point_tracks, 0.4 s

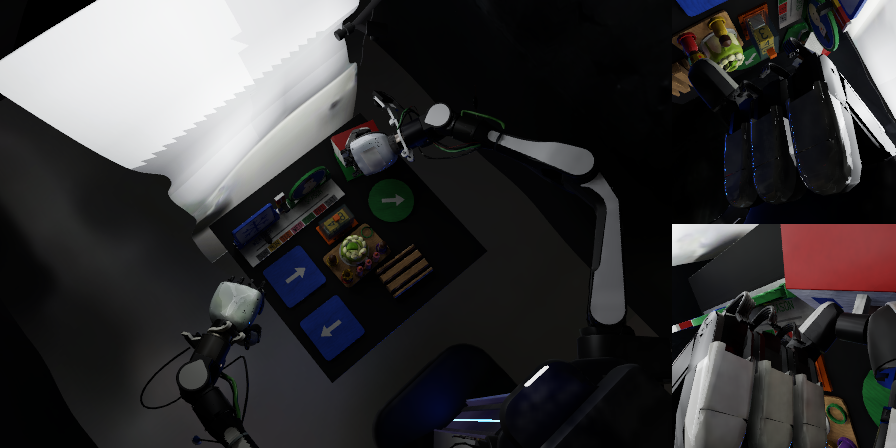R 69 -180 1402, -5 21 98, 91 -40 13, 15, tips 40 92 66, 43 51 71, 23 74 5, 38 72 -9, 49 71 -26. L -166 201 1226, 62 30 73, 15 -95 27, 18, tips 34 -95 73, 35 -49 74, 17 -76 7, 31 -76 -4, 42 -79 -24. Camera 1392, 0 -28 -96
0: (369.7, 131.3, 1.285)
1: (358.0, 152.3, 1.400)
2: (371.0, 146.7, 1.404)
3: (0.040, 0.092, 0.066)
4: (0.043, 0.051, 0.071)
5: (0.023, 0.074, 0.005)
6: (0.038, 0.072, -0.009)
7: (0.049, 0.071, -0.026)
10: (213.5, 307.8, 1.139)
11: (259.0, 310.1, 1.231)
12: (255.6, 328.2, 1.220)
13: (0.034, -0.095, 0.073)
14: (0.035, -0.049, 0.074)
15: (0.017, -0.076, 0.007)
16: (0.031, -0.076, -0.004)
17: (0.042, -0.079, -0.024)

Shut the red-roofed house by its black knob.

0: (375.0, 148.4, 1.307)
1: (366.2, 166.4, 1.423)
2: (373.5, 163.2, 1.426)
10: (213.7, 307.7, 1.139)
11: (259.3, 309.4, 1.231)
12: (255.7, 328.9, 1.220)
